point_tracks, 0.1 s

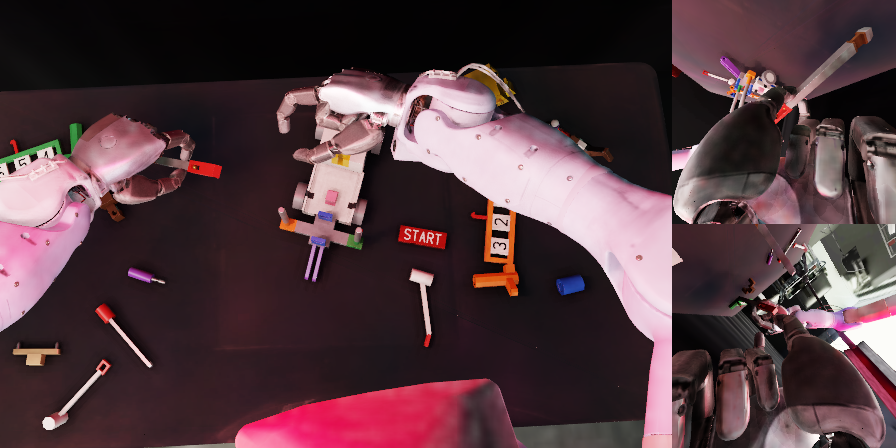R -56 -114 796, -75 46 47, 46 88 -13, 30, tips -52 -69 199, -48 -107 199, -28 -75 101, -8 -76 93, 11 -84 84. L -222 -87 861, 41 6 91, 20 -98 -2, 11, tips -44 86 191, -43 104 190, -28 79 97, -7 80 91, 12 87 82. Camera 946, 0 -20 -98
0: (363.0, 90.3, 0.740)
1: (286.3, 124.6, 0.799)
2: (302.8, 156.3, 0.793)
3: (-0.052, -0.069, 0.199)
4: (-0.048, -0.107, 0.199)
5: (-0.028, -0.075, 0.101)
6: (-0.008, -0.076, 0.093)
7: (0.011, -0.084, 0.084)
10: (124.9, 150.6, 0.751)
11: (186.9, 154.7, 0.860)
12: (182.9, 175.1, 0.861)
13: (-0.044, 0.086, 0.191)
14: (-0.043, 0.104, 0.190)
15: (-0.028, 0.079, 0.097)
16: (-0.007, 0.080, 0.091)
17: (0.012, 0.087, 0.082)

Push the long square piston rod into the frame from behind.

0: (365.1, 88.2, 0.741)
1: (282.6, 116.5, 0.791)
2: (296.6, 150.8, 0.781)
10: (121.1, 145.6, 0.747)
11: (189.2, 154.2, 0.851)
12: (187.7, 167.9, 0.850)
15: (-0.028, 0.079, 0.096)
